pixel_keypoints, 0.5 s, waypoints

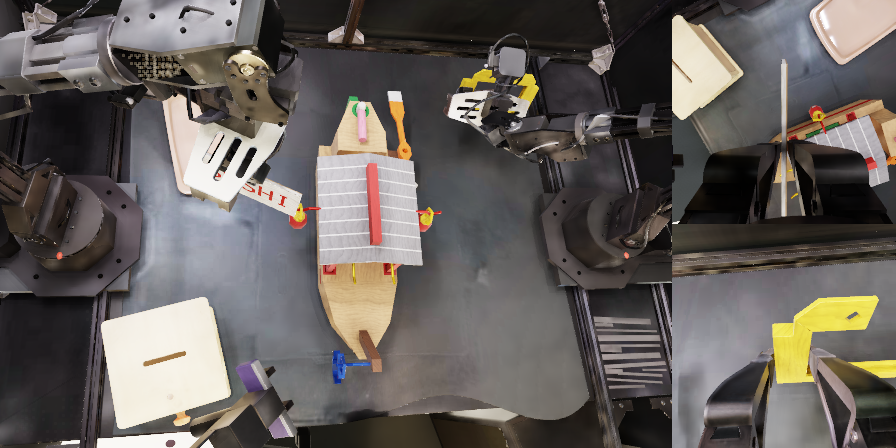R 258 -257 979, -16 -55 82, 98 3 21, 26. L -90 -53 527, -19 30 93, 36 -86 35, 3. Camera 861, 18 -31 -93

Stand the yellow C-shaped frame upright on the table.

R650380539629313506638314500 L420340499419414498412436501
